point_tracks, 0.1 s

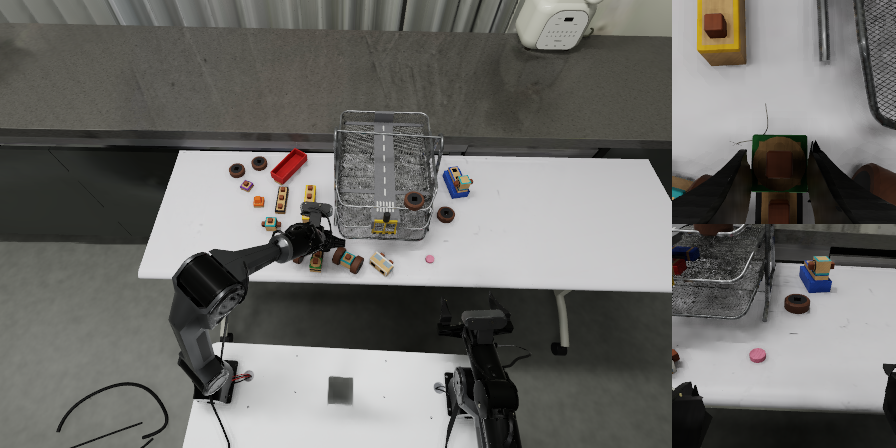R 299 177 836, 0 -67 74, 100 -5 -5, 100. L -49 43 999, 7 5 100, 99 11 -7, 30. Camera 938, -1 -53 -85
0: (481.1, 349.3, 0.747)
1: (439.5, 302.0, 0.839)
2: (492.4, 299.8, 0.833)
10: (312.6, 239.3, 0.879)
11: (327.3, 240.8, 0.997)
12: (309.2, 238.7, 1.000)

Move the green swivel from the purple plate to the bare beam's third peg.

10: (305.6, 230.8, 0.843)
11: (323.1, 229.4, 0.959)
12: (309.2, 229.3, 0.965)
